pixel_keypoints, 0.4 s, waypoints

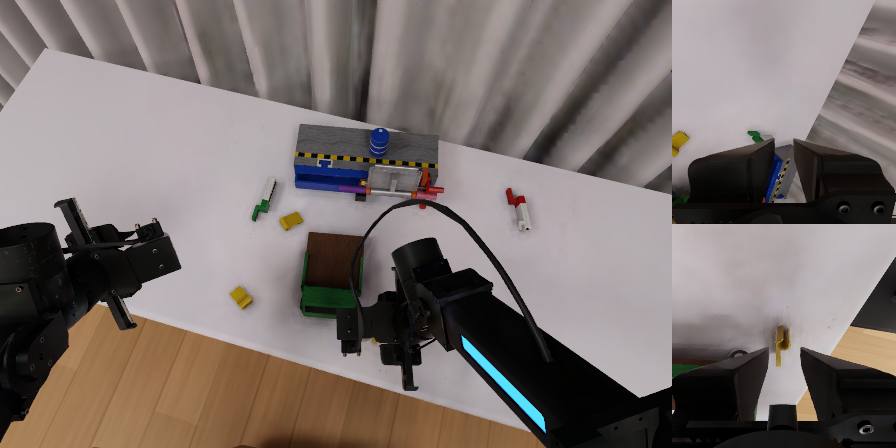R 78 176 702, -27 38 88, 1 92 -40, 26. L -277 23 598, 7 -37 93, -23 -91 -35, 15. Camera 763, 0 -39 -92

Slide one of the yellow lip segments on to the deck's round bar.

R574648532544645528546692527 L242592500290506499302545501
